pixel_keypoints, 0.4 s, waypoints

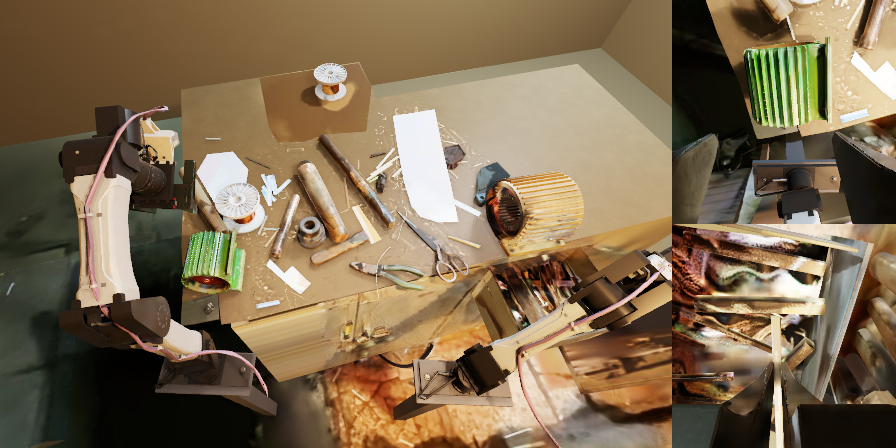R 756 210 969, 36 38 85, 38 78 -51, 5. L -352 -37 749, 2 10 99, 100 2 -2, 87. Camera 1064, 0 -54 -84

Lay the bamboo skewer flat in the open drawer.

R775612548760620541764627546 L307460500
